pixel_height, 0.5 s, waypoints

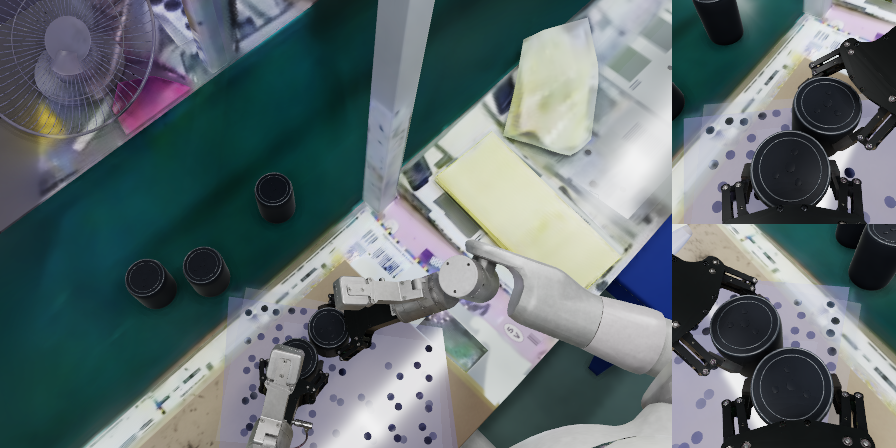R -7 953 218, -78 61 -14, -17 0 98, 69. L -65 955 161, 16 62 77, 98 0 -21, 70. Camera 1021, 0 92 39, 100 0 0

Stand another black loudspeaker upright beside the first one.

R332329066500500500502 L297365065500500500501
